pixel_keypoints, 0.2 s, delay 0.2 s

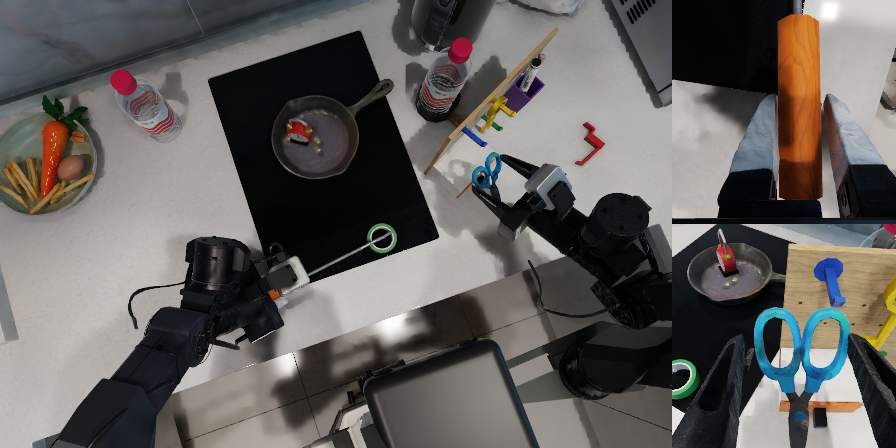R 228 -69 723, -66 -62 42, 70 -71 5, 53. L -91 104 783, 36 -4 93, 47 87 -14, 22. Camera 906, 0 -16 -99

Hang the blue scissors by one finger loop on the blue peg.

R734493508654432504669407499 L400621500445608502439590498
